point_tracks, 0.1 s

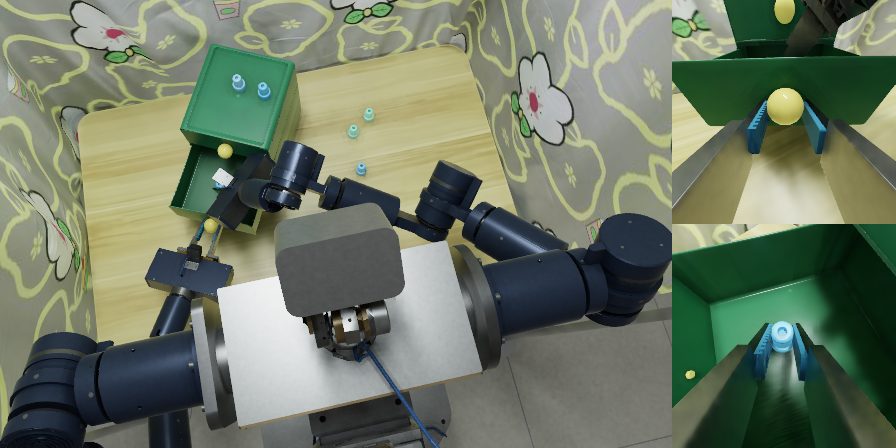R -255 -85 1166, -54 -14 83, 54 -81 22, 18. L -274 8 1149, 22 -83 52, 97 23 -5, 31. Camera 1227, 0 -26 -97
0: (242.4, 190.5, 1.066)
1: (216.2, 192.8, 1.162)
2: (226.3, 179.2, 1.170)
10: (191.0, 275.7, 1.086)
11: (222.3, 230.4, 1.147)
12: (200.0, 225.0, 1.150)

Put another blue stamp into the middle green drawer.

0: (242.3, 190.3, 1.066)
1: (212.9, 196.9, 1.159)
2: (229.4, 174.8, 1.173)
10: (191.1, 275.7, 1.086)
11: (215.5, 228.7, 1.148)
12: (206.8, 226.6, 1.149)
